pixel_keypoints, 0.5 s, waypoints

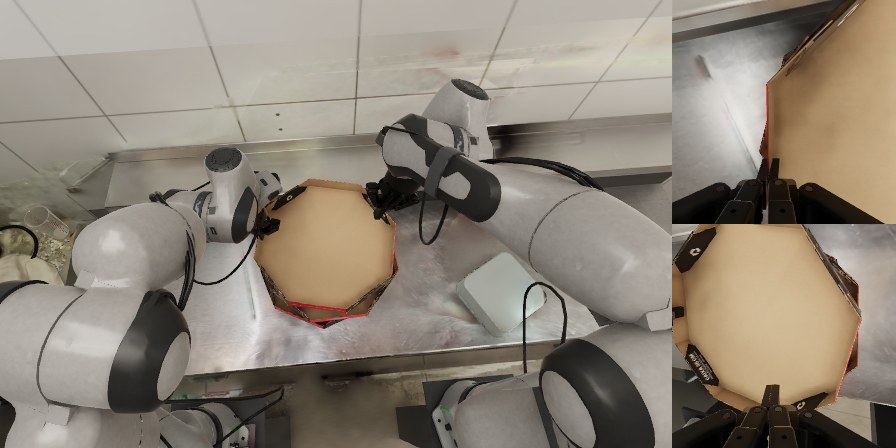R 97 -25 922, -35 56 75, 93 14 33, 1. L -200 29 1071, 4 43 90, 99 10 -9, 4. Camera 1213, -1 -42 -91

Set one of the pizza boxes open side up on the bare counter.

R567433500539482501545484499 L410490443425521450419519449
